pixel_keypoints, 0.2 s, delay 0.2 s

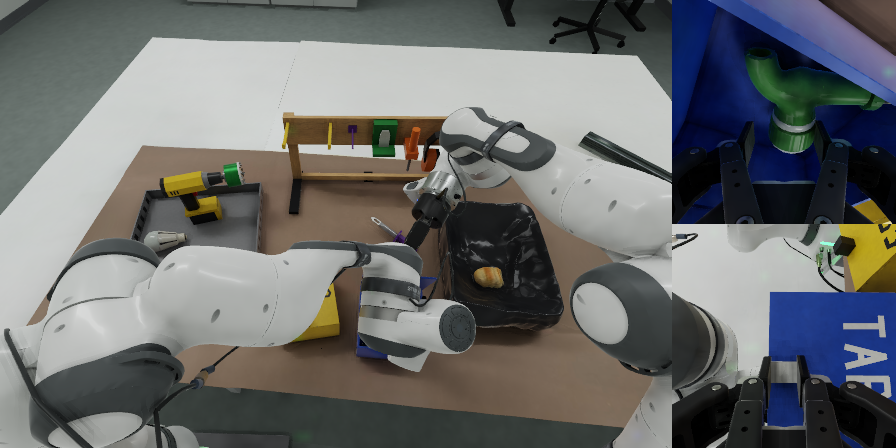R 136 83 727, -54 80 -25, 3 32 95, 23. L 126 234 847, -17 22 96, -90 35 -25, 54. Camera 866, -1 -58 -81

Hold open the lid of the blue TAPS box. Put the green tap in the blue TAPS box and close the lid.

R590491500564557515563559485 L567644499538649500561632498
